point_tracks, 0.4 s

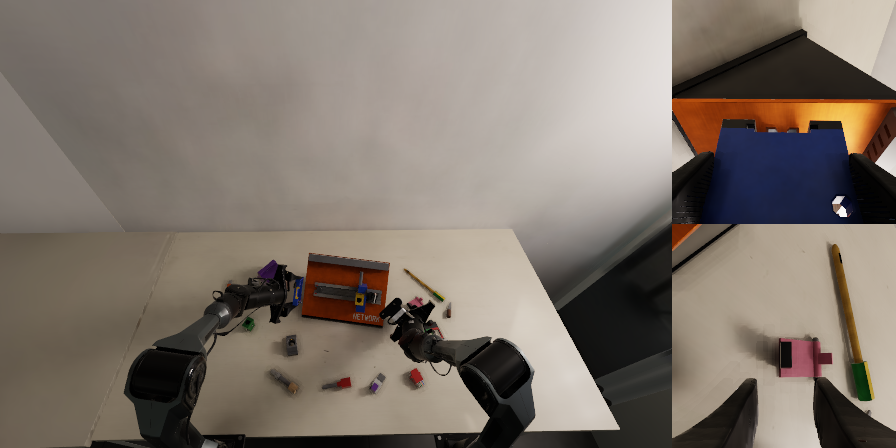R 238 281 936, 21 -8 97, 68 -71 -20, 33. L -125 202 893, 56 8 83, 11 -99 2, 76. Camera 926, 2 -67 -74
0: (412.5, 328.2, 0.819)
1: (404.8, 317.6, 0.942)
2: (417.0, 306.8, 0.931)
10: (264.8, 295.3, 0.794)
11: (296.6, 275.0, 0.894)
12: (292.8, 306.5, 0.892)

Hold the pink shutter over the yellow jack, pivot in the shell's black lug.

0: (412.0, 326.8, 0.823)
1: (405.5, 315.3, 0.945)
2: (415.3, 306.6, 0.936)
10: (264.8, 295.3, 0.794)
11: (295.8, 281.7, 0.894)
12: (293.6, 299.7, 0.892)
